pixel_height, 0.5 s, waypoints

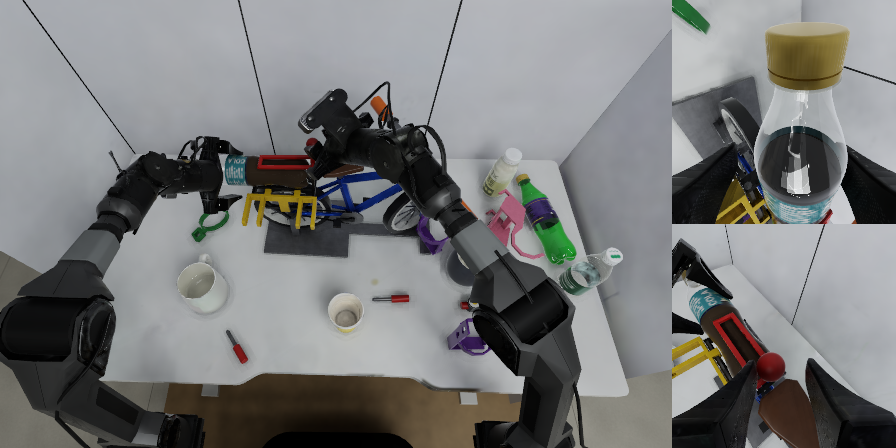R -37 532 468, -54 60 59, 65 -14 74, 41. L -217 633 473, 39 73 56, 7 -63 77, 82. Camera 850, -1 87 49, 100 1 0

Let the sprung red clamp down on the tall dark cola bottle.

R318145317498499501501 L235172226502500498504
